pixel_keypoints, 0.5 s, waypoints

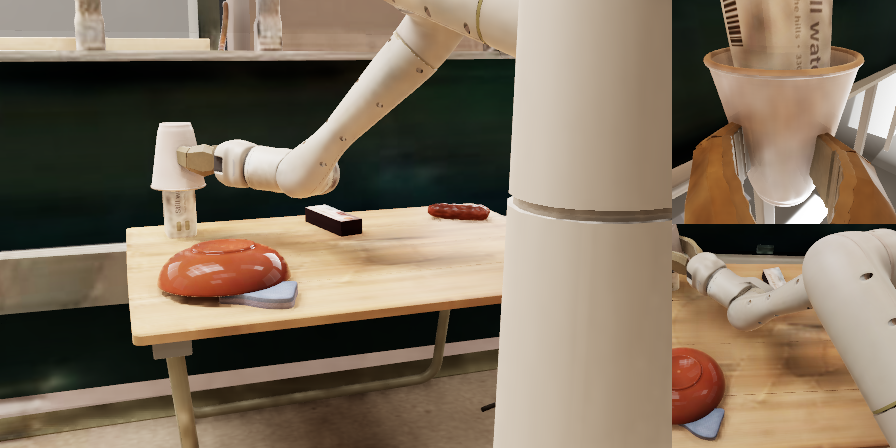R -289 -130 1313, -89 -15 43, -46 20 -86, 78. Camera 345, 0 -97 -24

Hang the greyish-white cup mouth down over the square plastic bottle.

R402412501361397490339403511
